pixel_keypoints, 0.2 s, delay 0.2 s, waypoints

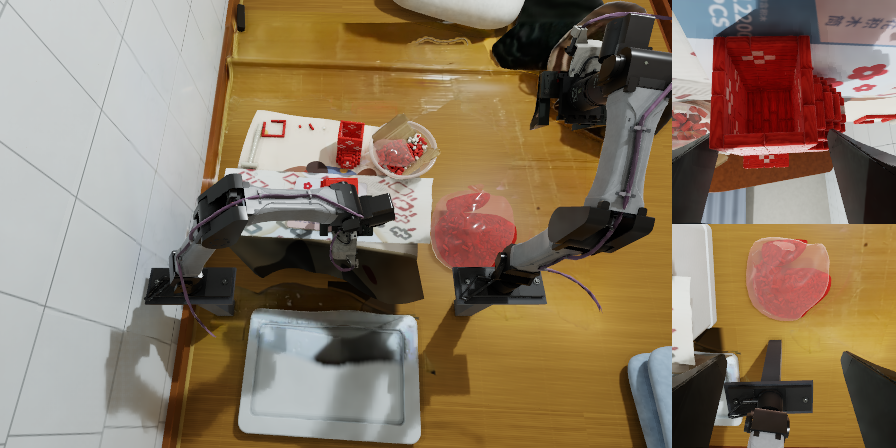R 465 -215 822, 1 -9 100, 100 1 -1, 87. L 25 -60 1019, -1 -8 100, -100 0 -1, 81. Camera 991, -2 -38 -92

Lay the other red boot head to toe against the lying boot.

R753334500 L510449436487451445531450443
